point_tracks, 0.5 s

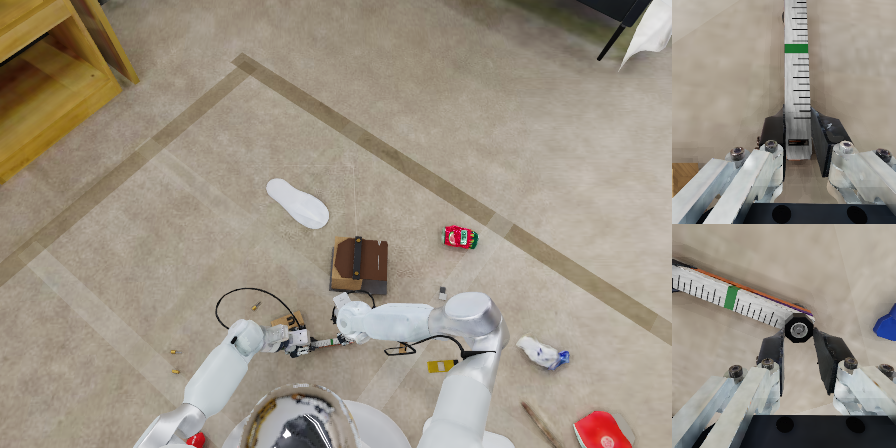R 46 371 1464, -2 41 91, 87 -44 21, 21. L -62 396 1488, 65 25 71, 12 90 -43, 18. Camera 1531, 2 -43 -90
0: (352.1, 331.7, 1.355)
1: (344.7, 341.8, 1.460)
2: (355.8, 335.6, 1.469)
10: (290.5, 342.1, 1.402)
11: (317.6, 350.4, 1.480)
12: (316.4, 338.7, 1.496)

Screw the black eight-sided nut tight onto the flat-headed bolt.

0: (352.7, 332.4, 1.359)
1: (347.6, 339.2, 1.469)
2: (353.7, 339.4, 1.469)
10: (290.4, 342.0, 1.403)
11: (317.5, 349.8, 1.481)
12: (316.4, 339.1, 1.496)
